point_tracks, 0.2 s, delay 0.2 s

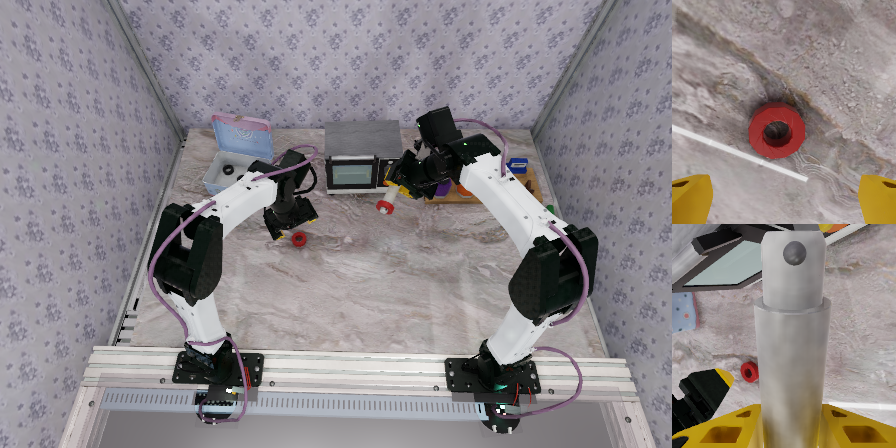R 139 -92 875, -44 14 89, 79 53 30, 24. L -105 6 976, 11 40 91, 88 -47 10, 68. Camera 906, -2 -53 -85
0: (430.6, 170.2, 0.768)
1: (389.3, 178.9, 0.868)
2: (403.4, 189.5, 0.881)
10: (284.5, 206.0, 0.866)
11: (310.3, 218.6, 0.980)
12: (280.0, 234.5, 0.971)

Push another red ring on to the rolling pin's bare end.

0: (430.5, 170.3, 0.768)
1: (391.2, 180.4, 0.870)
2: (401.4, 188.1, 0.879)
10: (288.7, 209.7, 0.893)
11: (312.0, 224.5, 1.006)
12: (281.9, 239.4, 0.992)
